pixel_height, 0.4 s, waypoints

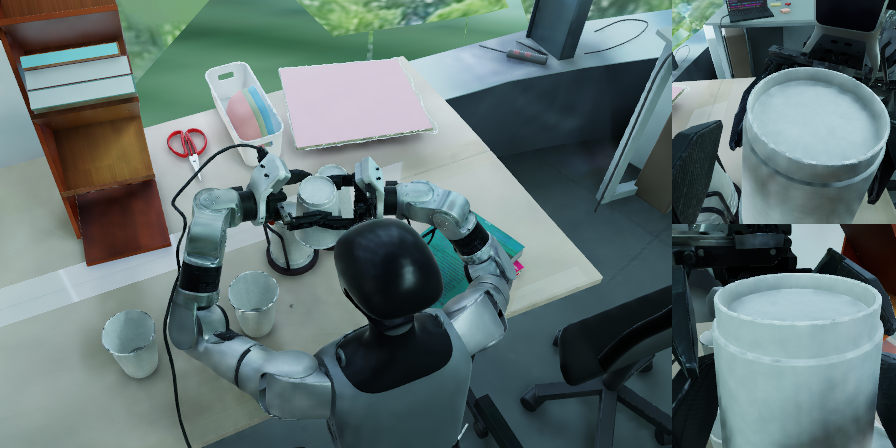R -26 835 729, -100 0 -1, -1 -8 100, 70. L -26 814 729, 90 20 38, 38 4 -92, 82. Camera 1117, 1 77 63, 100 -1 0

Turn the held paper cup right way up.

R316204280521500499494 L293193318479499495502
